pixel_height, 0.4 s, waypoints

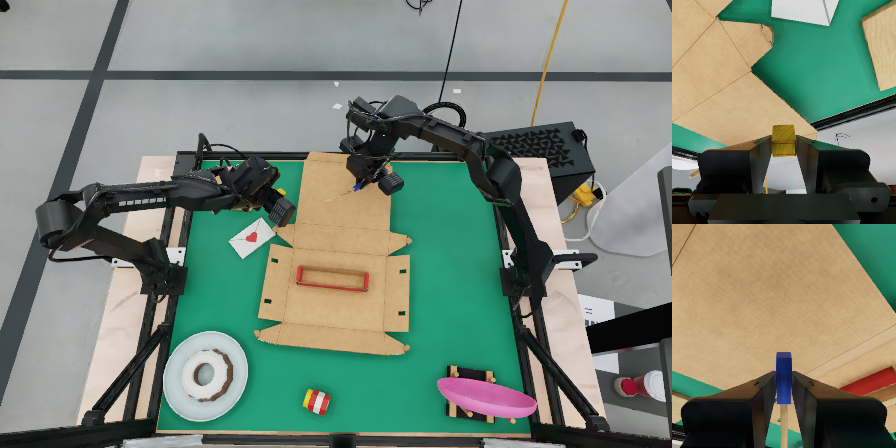R 59 900 511, -32 91 -27, 63 0 -77, 11. L -153 879 468, 44 78 44, -74 4 67, 22. Camera 1012, -1 91 40, 100 1 0

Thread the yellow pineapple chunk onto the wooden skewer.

R361184112500500500489 L285198145509504492496
